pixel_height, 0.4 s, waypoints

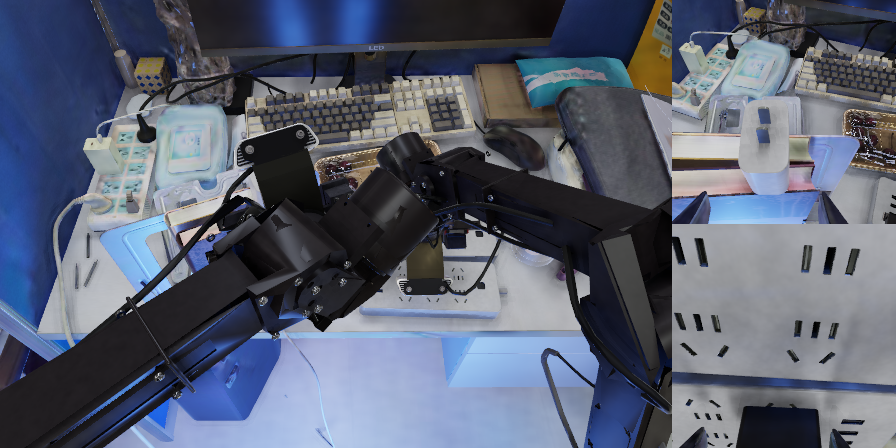R 116 663 429, 3 95 30, -100 3 1, 60. L -69 428 325, -36 46 81, 92 2 40, 53. Camera 718, -1 82 57, 100 1 0

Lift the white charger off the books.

R412231066505500502501 L276203290500500500501
